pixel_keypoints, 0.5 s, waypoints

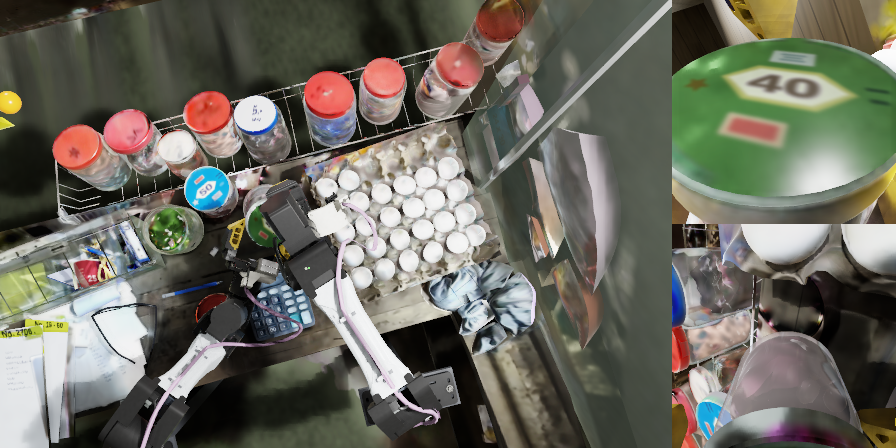R -80 -19 1059, -19 -36 91, 37 84 40, 94. L -142 14 1096, 32 -95 -2, 89 30 34, 84. Camera 1235, 0 -5 -100

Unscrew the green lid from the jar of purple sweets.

R455528499434452497460530500 L410596501444518495413504507
